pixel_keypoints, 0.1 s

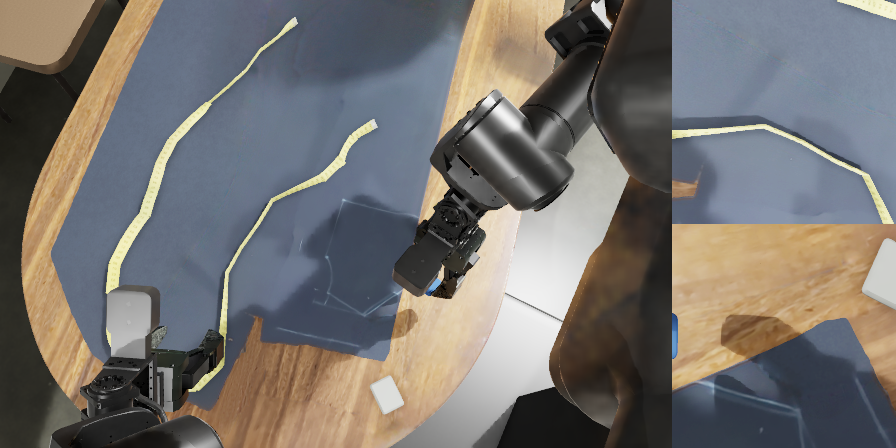R 145 96 926, -9 54 84, -78 -56 28, 27. L -208 153 821, 5 -20 98, 100 6 -4, 60. Camera 951, 0 -35 -94

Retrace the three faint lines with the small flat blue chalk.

R609537492598591503587580494 L320716494379661495319654494
